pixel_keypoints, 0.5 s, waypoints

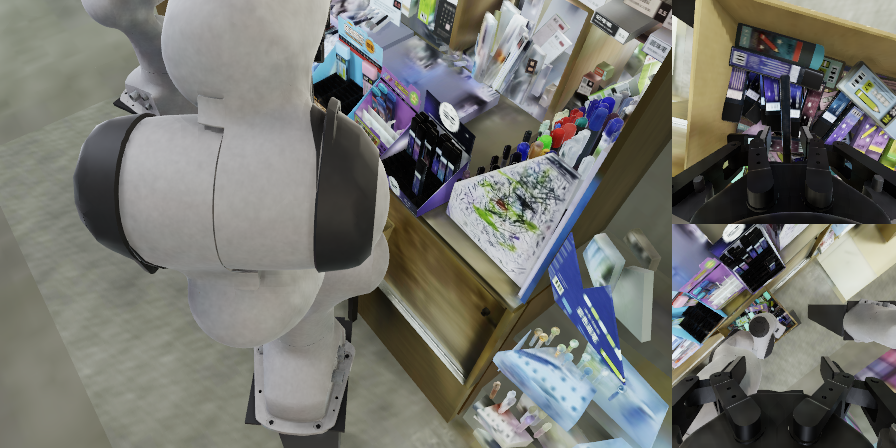R -24 -286 815, 1 61 80, -8 79 -60, 85. L -37 19 1360, -4 61 79, -76 -53 37, 35. Camera 925, 0 -58 -81

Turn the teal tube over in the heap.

R482125500488198500481257500 L486473509477506511495524509
